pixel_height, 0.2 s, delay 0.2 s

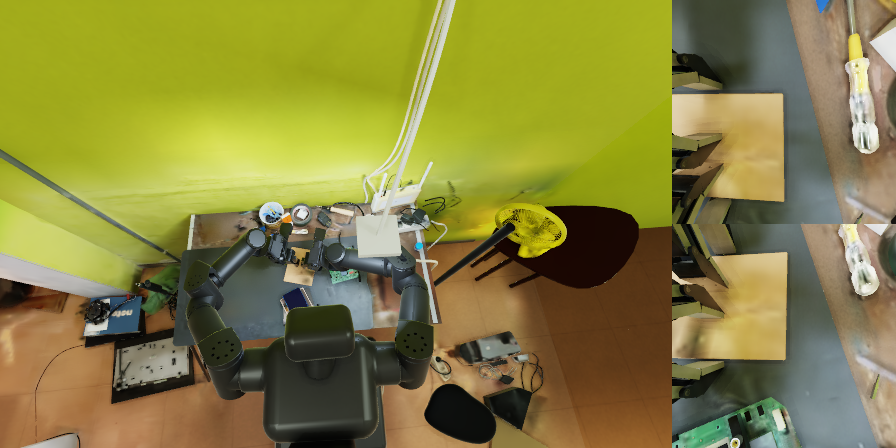R -103 1334 378, -18 98 3, 97 18 -16, 46. L -193 1335 395, 17 98 -3, 97 -17 -17, 47. Camera 1352, 1 92 40, 100 -1 0

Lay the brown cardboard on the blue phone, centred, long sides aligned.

R311267017500500499477 L291263017499500500477
